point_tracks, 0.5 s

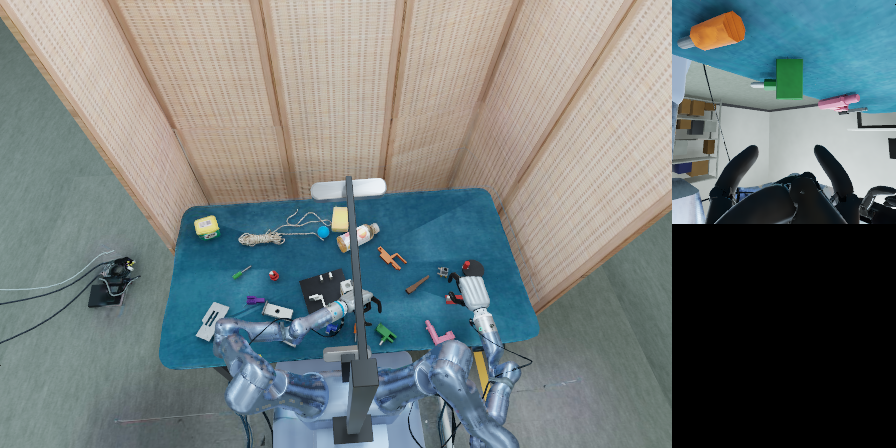R 385 214 1299, -73 6 68, -6 -100 2, 29, tips -31 99 112, -51 121 134, -52 87 95, -55 85 65, -70 83 53. L 133 326 1346, 70 71 8, 62 -66 42, 49, tips 24 95 123, 45 131 140, 38 76 82, 48 74 63, 62 70 51. Camera 1406, -1 -54 -84
0: (485.9, 289.6, 1.217)
1: (450.9, 294.9, 1.299)
2: (450.0, 280.1, 1.300)
3: (-0.031, 0.099, 0.112)
4: (-0.051, 0.121, 0.134)
5: (-0.052, 0.087, 0.095)
6: (-0.055, 0.085, 0.065)
7: (-0.070, 0.083, 0.053)
10: (349.9, 293.8, 1.337)
11: (379.8, 310.1, 1.361)
12: (368.3, 325.3, 1.332)
13: (0.024, 0.095, 0.123)
14: (0.045, 0.131, 0.140)
15: (0.038, 0.076, 0.082)
16: (0.048, 0.074, 0.063)
17: (0.062, 0.070, 0.051)

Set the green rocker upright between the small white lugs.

0: (485.8, 289.6, 1.217)
1: (451.0, 295.6, 1.299)
2: (449.9, 279.5, 1.300)
3: (-0.031, 0.099, 0.111)
4: (-0.051, 0.120, 0.134)
10: (353.0, 297.8, 1.360)
11: (382.6, 314.1, 1.379)
12: (371.7, 328.6, 1.351)
14: (0.045, 0.132, 0.140)
